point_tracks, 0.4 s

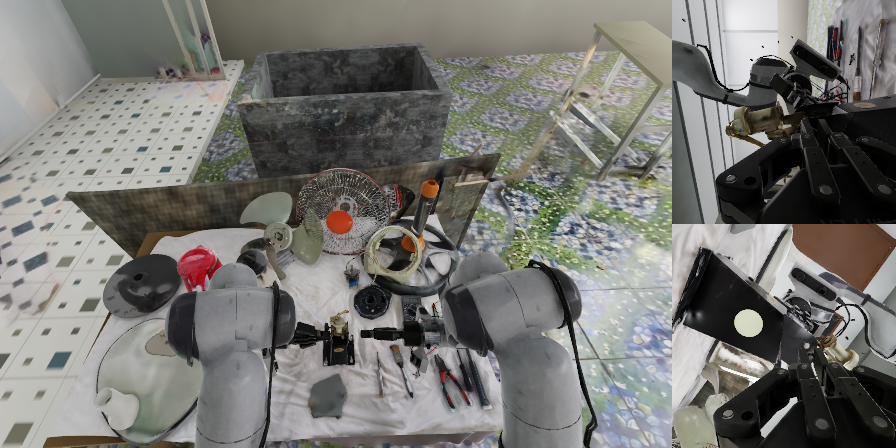R 88 334 1013, -100 2 3, -3 -21 -98, 11. L -30 338 1009, 100 -2 -2, 3 70 72, 11. Camera 1108, -3 -69 -72
0: (404.5, 333.6, 1.010)
1: (364.6, 333.4, 1.028)
2: (365.1, 334.5, 0.998)
10: (286.4, 336.1, 1.011)
11: (326.2, 338.2, 1.020)
12: (325.7, 333.4, 0.997)

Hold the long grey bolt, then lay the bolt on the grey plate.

0: (405.2, 332.9, 1.007)
1: (365.2, 332.9, 1.020)
2: (365.6, 333.6, 1.001)
10: (286.6, 336.1, 1.011)
11: (326.2, 337.4, 1.016)
12: (325.9, 334.3, 1.001)
